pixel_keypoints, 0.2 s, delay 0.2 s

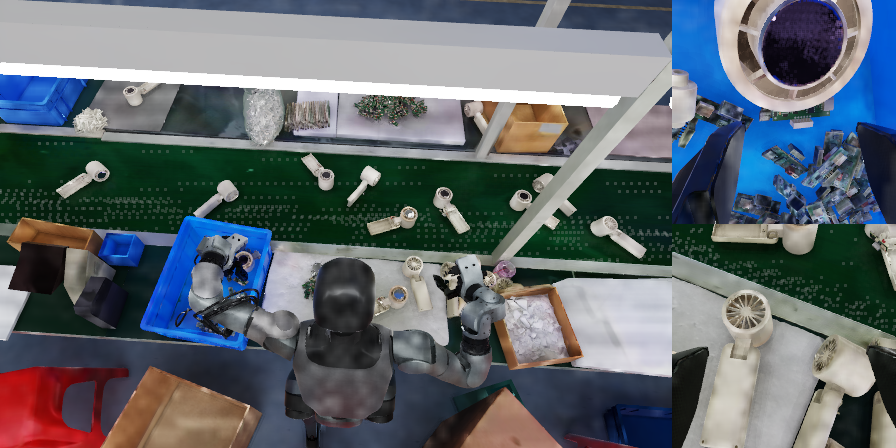R 307 129 1026, -28 -35 89, 94 -28 19, 82. L -290 149 1126, 20 50 84, 88 29 -38, 57. Camera 1108, 2 -50 -87

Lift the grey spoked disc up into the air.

R641606500 L382536418411572428394542436
